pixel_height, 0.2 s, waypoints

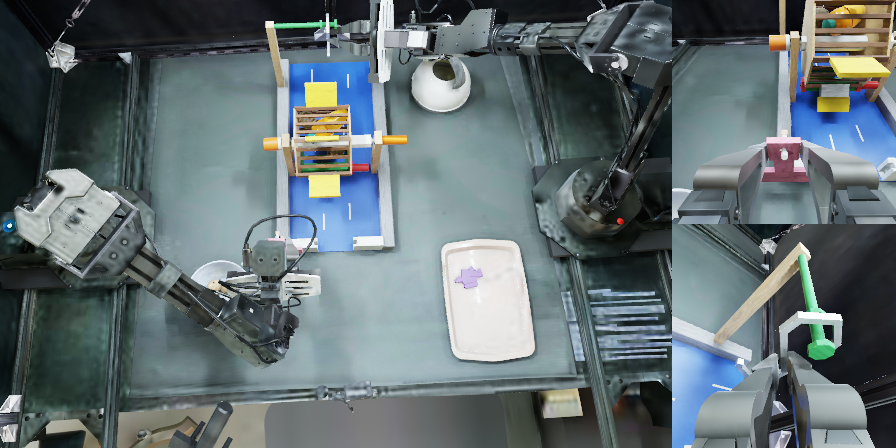R -14 800 633, -88 35 33, 1 -67 74, 4. L -111 870 253, -3 45 89, 100 0 3, 27. Camera 970, -1 95 32, 100 1 0

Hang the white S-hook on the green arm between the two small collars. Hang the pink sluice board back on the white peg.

R332038167499500499496 L278243098501499500489
